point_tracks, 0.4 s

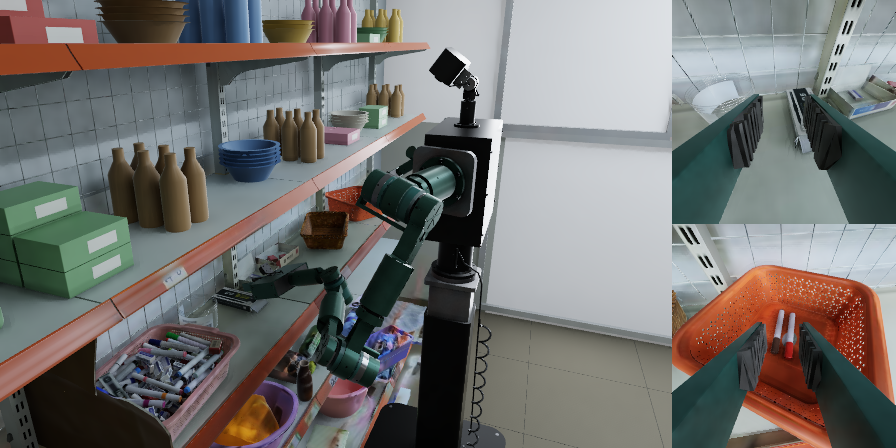R 161 -164 2331, -72 41 56, 48 -29 83, 28. L -244 175 1447, -77 16 61, 56 -29 78, 32. Camera 779, 0 -94 -34
0: (390.5, 177.1, 2.263)
1: (368.3, 190.2, 2.311)
2: (372.6, 187.7, 2.350)
10: (281.0, 280.7, 1.373)
11: (257.9, 281.0, 1.467)
12: (245.5, 288.0, 1.426)

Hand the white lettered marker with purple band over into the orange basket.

0: (390.5, 177.1, 2.263)
1: (368.3, 190.2, 2.311)
2: (372.6, 187.8, 2.350)
10: (278.7, 283.1, 1.355)
11: (254.7, 283.8, 1.447)
12: (242.8, 290.7, 1.408)
